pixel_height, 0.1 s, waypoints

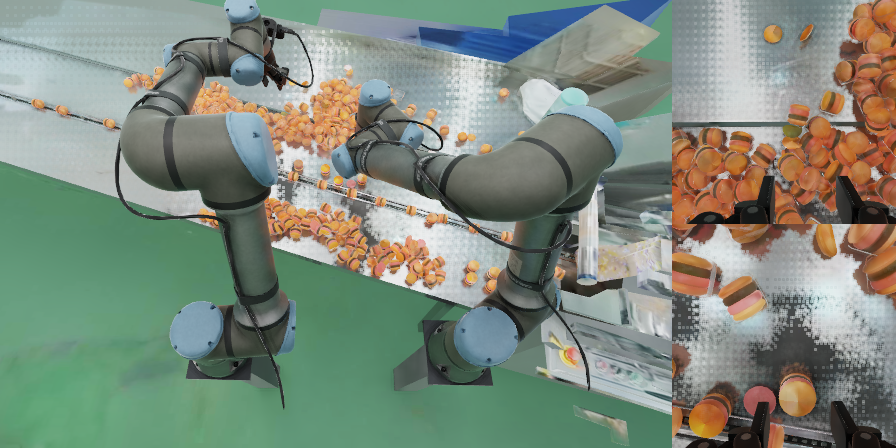R 94 947 690, -1 100 0, 99 1 -13, 44. L -187 815 918, 10 95 29, 95 0 -32, 43. Camera 999, 1 88 47, 100 -1 0

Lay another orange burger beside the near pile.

R363174031500500500501 L273084183500500500501
